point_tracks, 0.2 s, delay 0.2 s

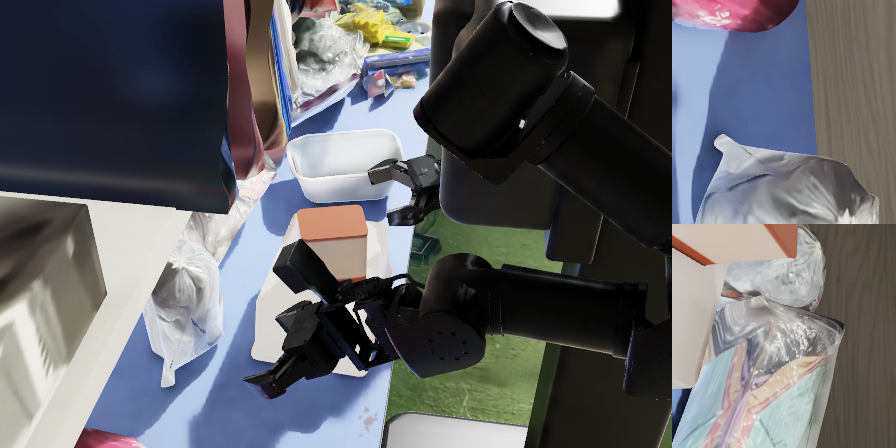R 54 -37 1371, -96 29 -6, -23 -60 77, 107. L -100 172 1101, -78 30 54, 30 -58 76, 107. Camera 957, 0 -79 -61
0: (440.5, 179.5, 1.378)
1: (380.1, 224.3, 1.323)
2: (360.0, 178.7, 1.420)
10: (330.8, 335.5, 1.035)
11: (275.6, 324.2, 1.148)
12: (239.6, 393.2, 1.053)

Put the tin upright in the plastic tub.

0: (457.2, 209.8, 1.352)
1: (399.5, 251.7, 1.282)
2: (372.8, 203.5, 1.378)
